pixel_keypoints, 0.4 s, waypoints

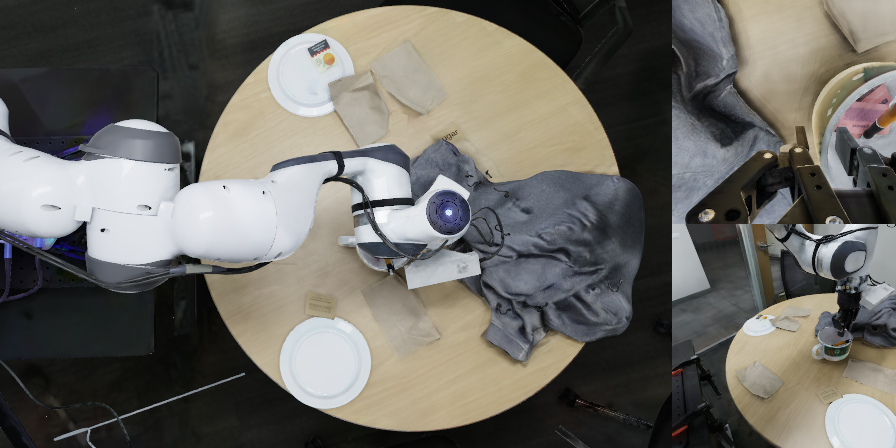R 154 23 1310, -3 12 99, -98 19 -6, 30. Camera 1381, 0 -12 -99

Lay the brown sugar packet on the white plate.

R576515441581524447552528447
